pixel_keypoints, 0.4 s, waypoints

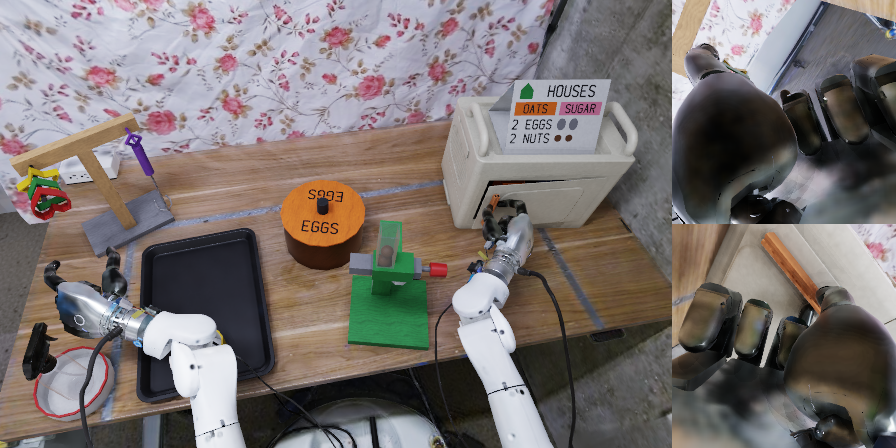R 360 -44 972, -22 -66 72, -97 18 -14, 10, tips 4 -161 235, 5 -180 236, 9 -149 145, 31 -153 139, 49 -153 126. L -469 72 809, -35 -55 76, -93 29 -22, 81, tips -42 127 229, -44 223 226, -17 158 128, 3 162 122, 21 171 111. Camera 885, 0 -61 -80

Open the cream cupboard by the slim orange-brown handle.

R716558462676501459669507457t500500500i500500500 L248622500224570499284543501t500500500i500500500
